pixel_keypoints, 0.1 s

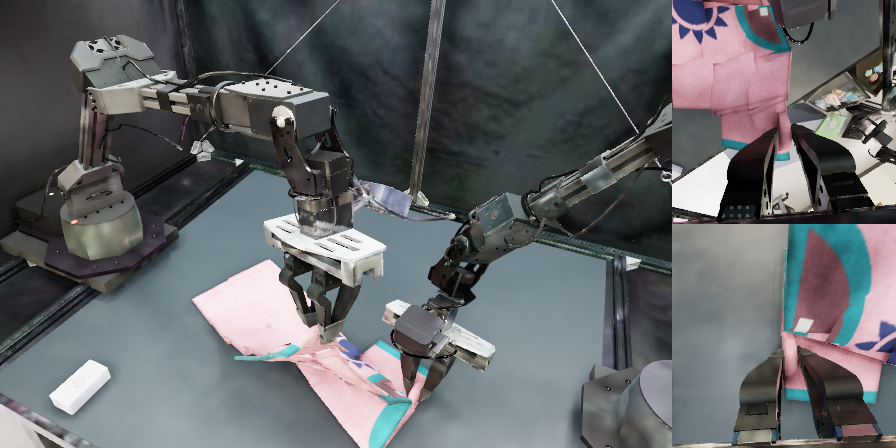R 113 236 666, -29 94 20, -82 -35 46, 12. L -16 110 494, 10 92 37, 62 23 -75, 11. Camera 588, 2 -82 -57

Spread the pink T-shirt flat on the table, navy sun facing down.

R613624499590744503578734495 L470500500491664509479652492
